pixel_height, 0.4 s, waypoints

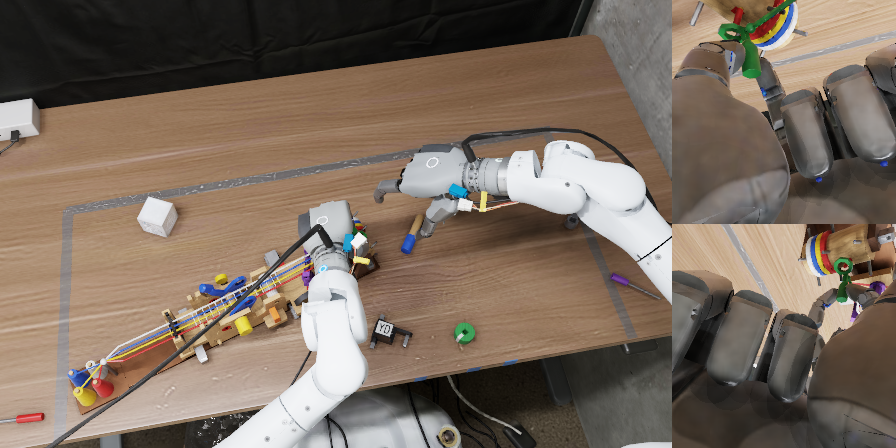R 117 936 512, -13 99 5, 69 12 -72, 77, tips -73 -118 233, -71 -211 234, -30 -145 134, -9 -147 131, 10 -153 122. L 36 1005 513, 23 94 24, -55 -8 83, 9, tips -56 158 220, -56 177 222, -30 153 127, -9 155 123, 10 161 115. Camera 1131, 0 88 47, 100 0 0

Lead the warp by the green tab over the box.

R405214195500500500502t500499500i500500500m500500500r500500500 L355234119500500500491t500500500i500500500r500500500
